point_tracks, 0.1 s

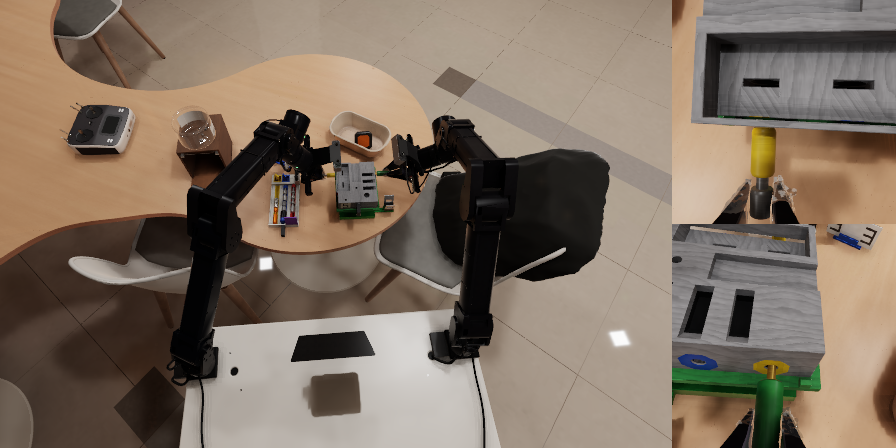R 143 -145 1035, -83 24 50, -3 -92 40, 14. L -40 -136 1033, 46 25 85, 5 95 -31, 11. Camera 927, -1 -47 -88
0: (428.6, 157.8, 0.975)
1: (388.0, 177.4, 1.028)
2: (386.9, 166.9, 1.041)
10: (297.8, 157.8, 0.931)
11: (321.7, 180.3, 1.028)
12: (321.3, 170.1, 1.038)

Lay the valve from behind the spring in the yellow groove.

0: (428.6, 157.9, 0.975)
1: (387.7, 175.3, 1.031)
2: (387.1, 169.1, 1.039)
10: (296.8, 157.9, 0.931)
11: (321.1, 179.6, 1.029)
12: (320.8, 170.8, 1.037)
